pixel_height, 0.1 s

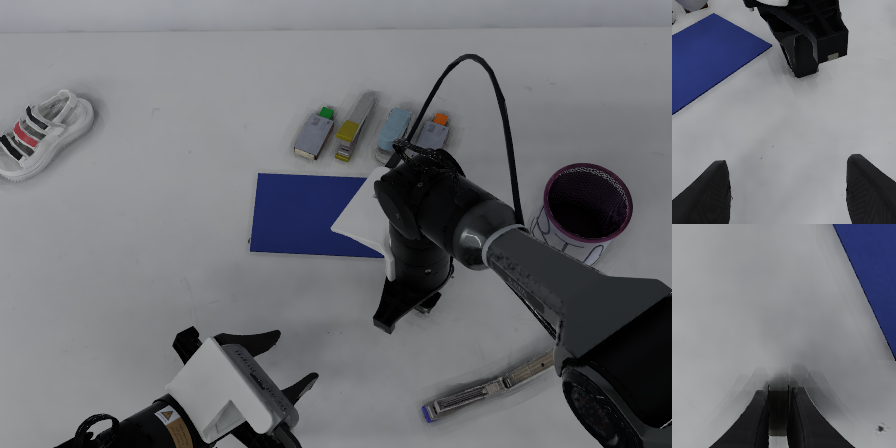R 92 852 328, 8 100 -5, 56 0 83, 7. L -48 780 233, 67 47 57, 65 0 -76, 48. Camera 868, 0 90 44, 100 0 0

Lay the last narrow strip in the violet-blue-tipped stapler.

R422295028503500505495 L285365088501501500501
